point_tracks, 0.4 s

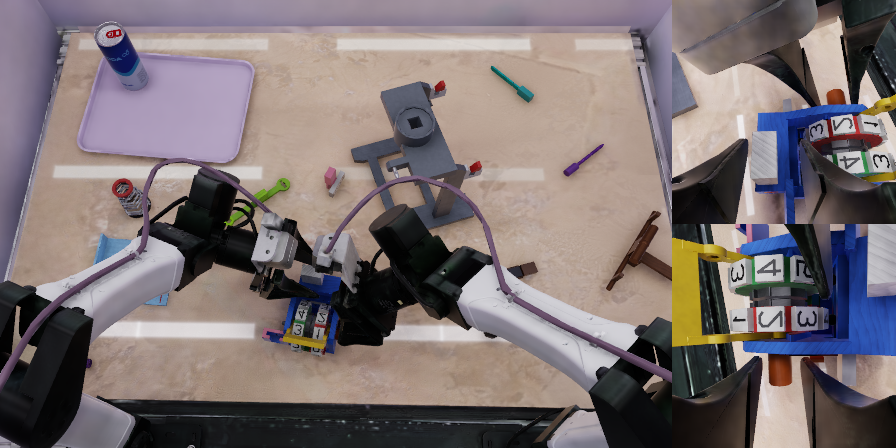R 13 151 838, -74 37 56, 19 -68 70, 31. L -30 79 844, 95 28 15, -21 91 -37, 41. Camera 907, -2 -37 -93
0: (411.8, 303.0, 0.771)
1: (341.7, 341.3, 0.820)
2: (348.0, 312.9, 0.856)
10: (236.3, 255.5, 0.825)
11: (311.1, 296.9, 0.833)
12: (320.0, 258.3, 0.855)

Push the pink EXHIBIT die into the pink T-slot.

0: (433.2, 298.6, 0.752)
1: (360.9, 340.5, 0.800)
2: (366.0, 311.2, 0.837)
10: (224.8, 247.9, 0.817)
11: (300.7, 289.5, 0.821)
12: (310.4, 250.1, 0.842)
